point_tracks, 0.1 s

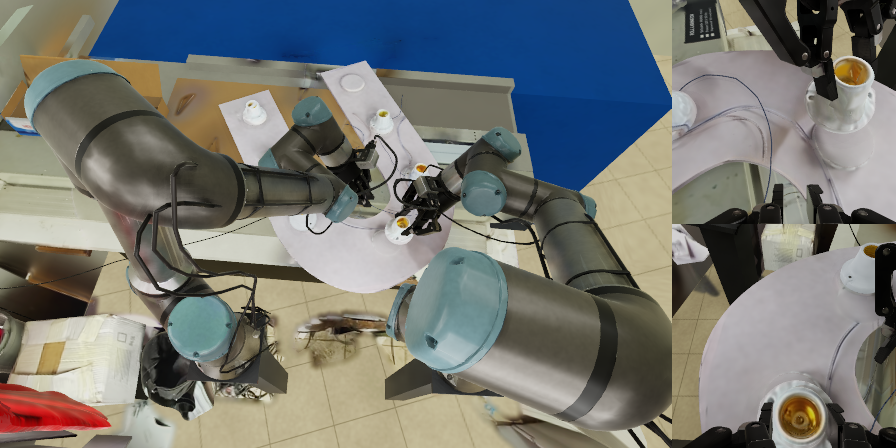R 169 0 949, -50 50 70, -25 -86 44, 44. L 83 -64 1002, 45 55 70, -34 83 -44, 21. Camera 942, 2 -46 -89
0: (436.7, 197.6, 0.865)
1: (407.8, 235.2, 0.935)
2: (399.5, 213.2, 0.963)
10: (348.2, 170.1, 0.918)
11: (365.2, 206.1, 0.993)
12: (369.8, 193.6, 1.011)

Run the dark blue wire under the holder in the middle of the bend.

0: (436.8, 197.6, 0.865)
1: (405.2, 227.9, 0.944)
2: (402.2, 220.1, 0.954)
10: (348.8, 163.6, 0.941)
11: (363.6, 201.1, 1.013)
12: (369.9, 189.6, 1.030)
